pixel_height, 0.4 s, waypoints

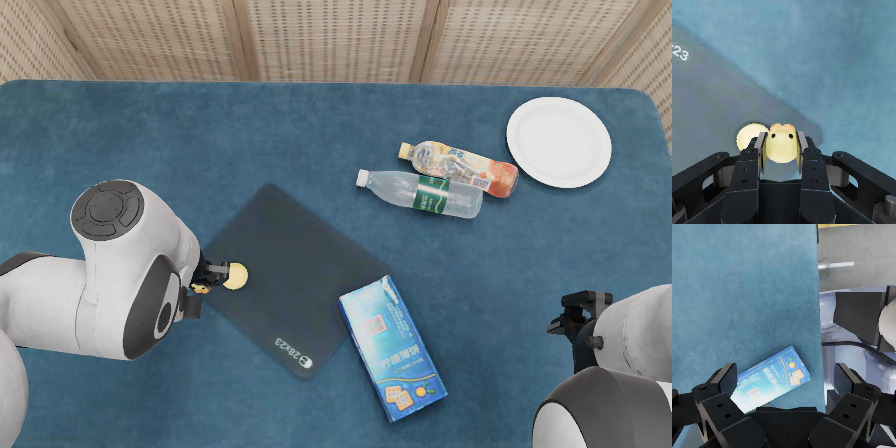R 263 574 40, -2 100 -3, -11 -3 -99, 85. L -205 775 192, 2 100 3, -100 2 1, 25. Camera 867, 2 94 35, 100 -2 0

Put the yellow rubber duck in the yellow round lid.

L221269077497497502475
